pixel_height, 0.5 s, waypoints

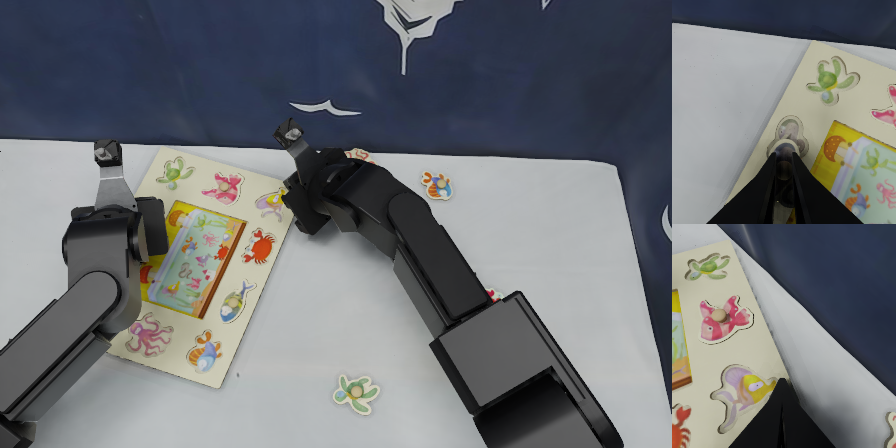R -63 726 448, -56 66 50, 67 0 75, 0. L -263 705 386, -14 77 62, 99 6 15, 12. Camera 747, 0 88 47, 100 0 0

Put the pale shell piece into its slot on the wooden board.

R292187019499502499500 L137211036498499501488
